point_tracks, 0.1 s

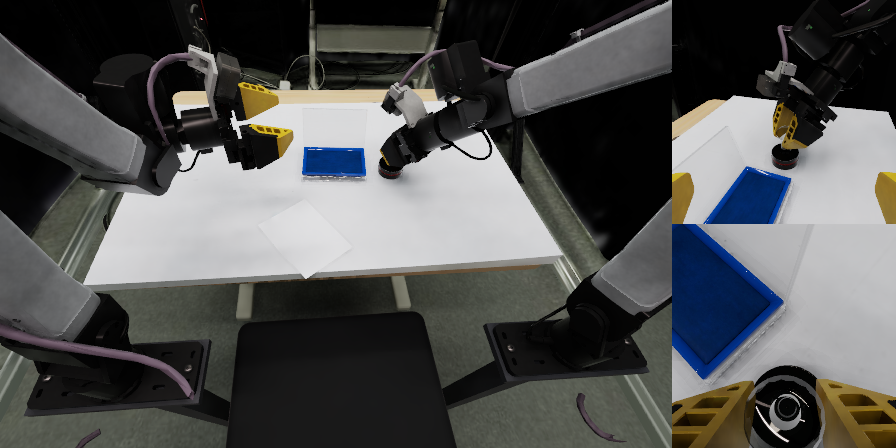R 115 -151 619, -50 7 86, 69 -56 45, 31. L -90 -166 474, 94 -24 24, 34 75 -57, 93. Camera 462, 3 -60 -80
0: (440.0, 129.1, 0.515)
1: (384.9, 155.0, 0.608)
2: (400.5, 143.4, 0.630)
10: (196.0, 129.9, 0.446)
11: (286.6, 138.4, 0.442)
12: (269.6, 97.6, 0.506)

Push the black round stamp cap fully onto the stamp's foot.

0: (441.0, 132.2, 0.520)
1: (391.6, 153.7, 0.620)
2: (397.8, 149.3, 0.629)
10: (196.1, 129.6, 0.445)
11: (286.9, 138.1, 0.442)
12: (269.4, 97.1, 0.506)
